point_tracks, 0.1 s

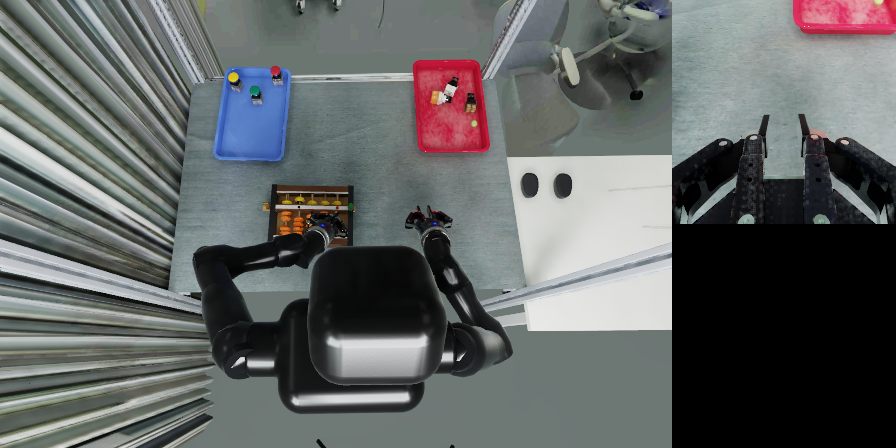R 268 -42 1190, 0 -51 86, 100 -2 -1, 29. L 2 -26 1253, 35 -41 84, -89 -44 16, 0. Camera 1247, -2 -30 -96
0: (431.5, 230.8, 1.087)
1: (415.4, 210.3, 1.191)
2: (431.4, 210.0, 1.190)
10: (322.5, 232.0, 1.152)
11: (333.9, 214.7, 1.254)
12: (339.4, 217.4, 1.251)

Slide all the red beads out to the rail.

0: (431.5, 230.8, 1.087)
1: (415.3, 210.3, 1.191)
2: (431.5, 210.1, 1.190)
10: (318.8, 231.4, 1.138)
11: (330.0, 213.4, 1.240)
12: (335.6, 216.0, 1.237)
